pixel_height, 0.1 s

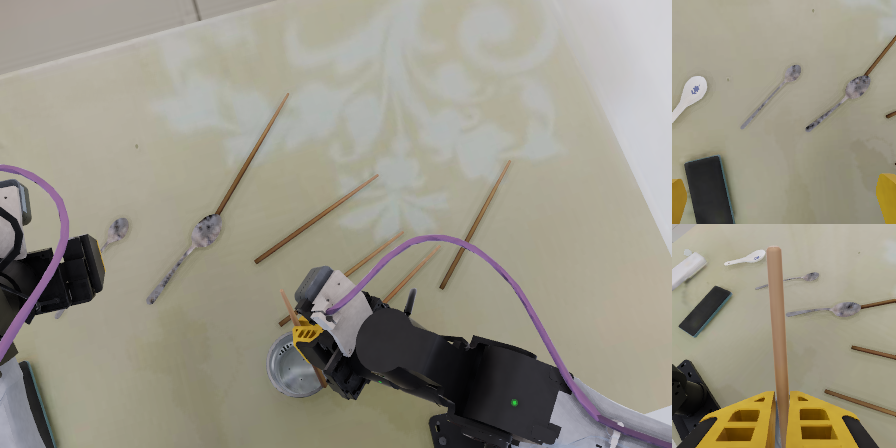R -34 798 101, -76 56 31, 51 23 83, 4. L -320 762 162, -10 90 43, 98 0 22, 93. Camera 1060, 0 96 26, 100 0 0

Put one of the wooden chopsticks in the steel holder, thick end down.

R292327295516492515496 L035266298
